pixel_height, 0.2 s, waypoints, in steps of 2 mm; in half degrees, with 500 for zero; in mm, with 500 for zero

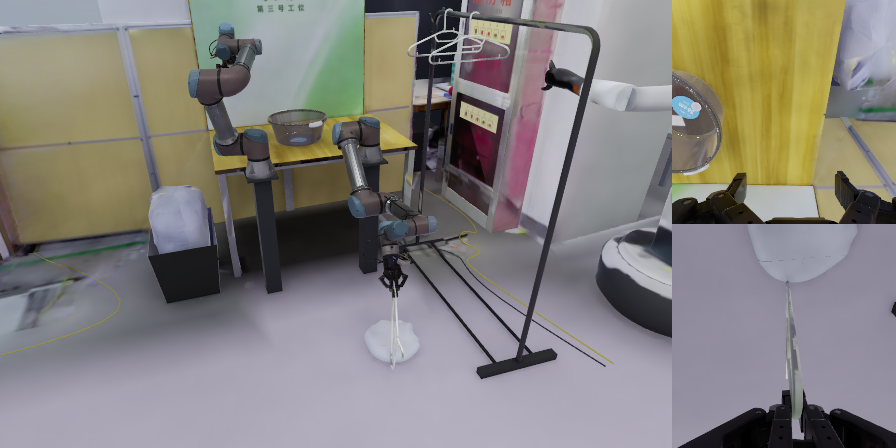R 228 1194 1552, 6 76 -64, 99 1 11, 10. L -585 449 2513, -13 89 44, -95 1 -30, 88. Camera 1614, -1 47 88, 100 2 0

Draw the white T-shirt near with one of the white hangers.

R396291221498500499491
